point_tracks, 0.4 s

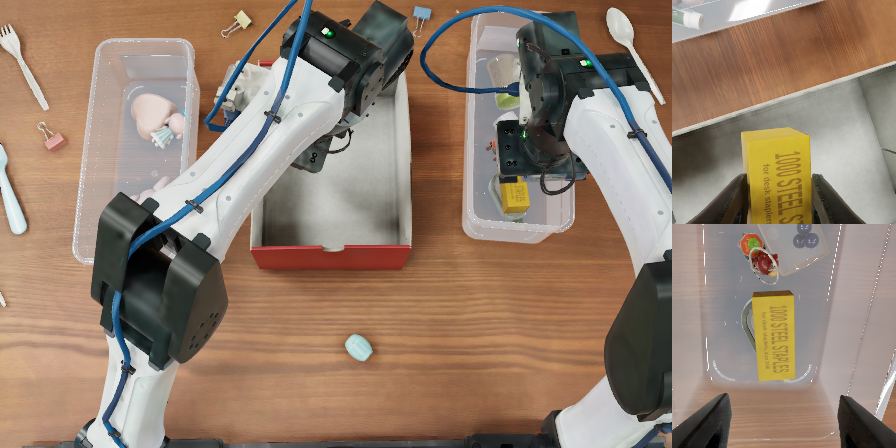R 242 -68 847, 10 22 97, 99 -4 -10, 51. L -60 -108 826, -36 6 93, 31 -93 18, 30. Camera 906, 0 -31 -95
0: (551.2, 135.9, 0.731)
1: (502.3, 170.4, 0.851)
2: (561.0, 167.6, 0.844)
10: (319.9, 112.9, 0.714)
11: (293.0, 115.3, 0.830)
12: (279.7, 152.8, 0.821)

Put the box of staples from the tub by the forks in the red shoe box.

0: (551.1, 135.9, 0.731)
1: (502.4, 170.3, 0.851)
2: (560.9, 167.7, 0.844)
10: (328.9, 115.2, 0.720)
11: (293.4, 127.8, 0.832)
12: (288.2, 142.8, 0.828)
